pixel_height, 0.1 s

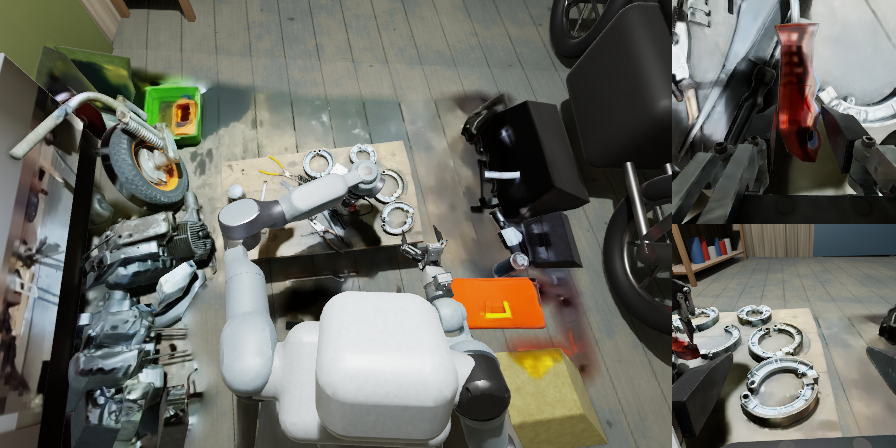R 269 1045 373, -13 24 96, 99 -1 13, 101. L 40 1144 501, -14 98 16, 52 -6 85, 35. Camera 1208, 0 94 34, 100 0 0

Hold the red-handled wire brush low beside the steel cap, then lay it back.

L337201065500500500465
